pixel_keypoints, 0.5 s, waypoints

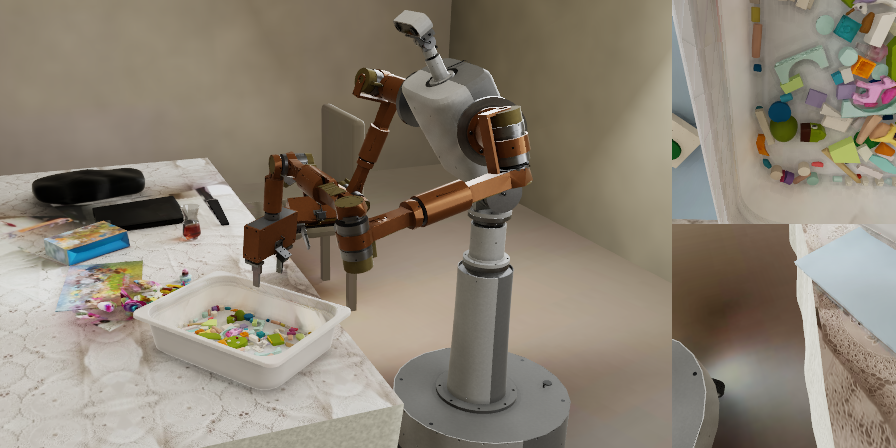R -34 52 2039, 23 81 -54, -96 9 -27, 84. L -164 123 1765, -9 91 40, -52 30 -80, 84. Base. Camera 871, 0 -94 -34

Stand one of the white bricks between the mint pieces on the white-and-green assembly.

R479477500 L436508500420587500445564500 B524500496
